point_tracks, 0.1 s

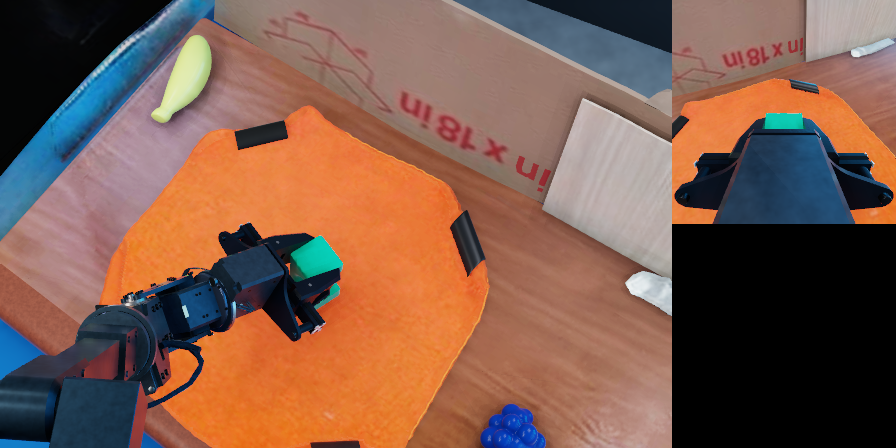R -20 33 850, 69 -24 68, 58 74 -34, 30. Camera 843, 0 -46 -89
0: (188.6, 311.3, 0.768)
1: (291.7, 242.0, 0.858)
2: (329.1, 291.1, 0.841)

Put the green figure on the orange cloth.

0: (164.4, 322.4, 0.788)
1: (281.4, 256.4, 0.866)
2: (296.6, 274.8, 0.859)
